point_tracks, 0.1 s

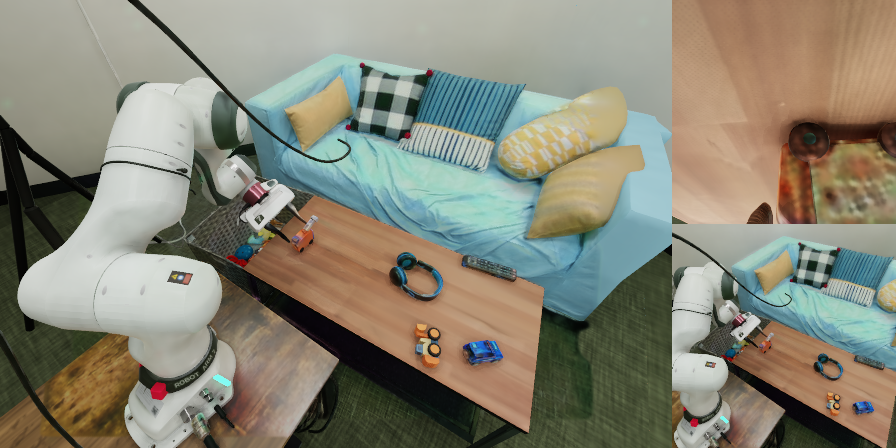R -140 27 1020, 73 68 7, 57 -65 50, 90. Camera 820, 0 -68 -73
0: (272.2, 208.7, 1.012)
1: (287.1, 242.1, 0.992)
2: (306.5, 221.7, 1.047)

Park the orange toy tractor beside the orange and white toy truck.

0: (266.5, 198.2, 0.976)
1: (281.3, 233.0, 0.957)
2: (301.7, 212.8, 1.015)
